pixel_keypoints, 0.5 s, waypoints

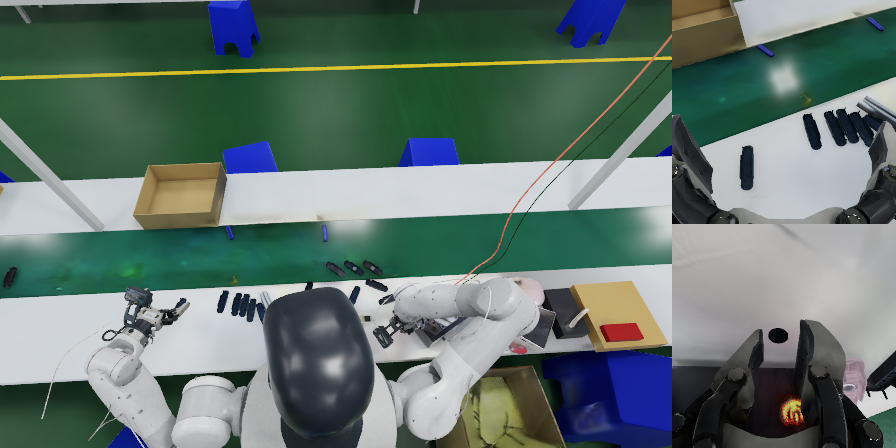R 232 372 1279, 0 56 83, -52 -71 48, 25. L -509 221 1093, 29 -60 74, 95 25 -17, 126. Camera 1280, 0 -56 -83

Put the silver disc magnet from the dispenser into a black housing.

R569636500567658503561648497
